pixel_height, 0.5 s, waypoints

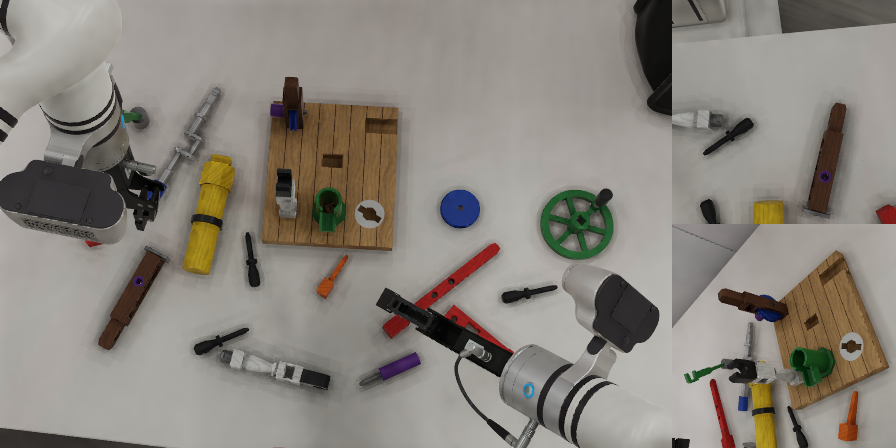R 74 890 165, -60 64 48, 63 75 -21, 62. L -210 888 267, -4 99 -15, -97 -1 22, 32. Camera 1018, 0 96 28, 100 0 0

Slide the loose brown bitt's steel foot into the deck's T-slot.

R414315128499500501500 L151220090497528500499
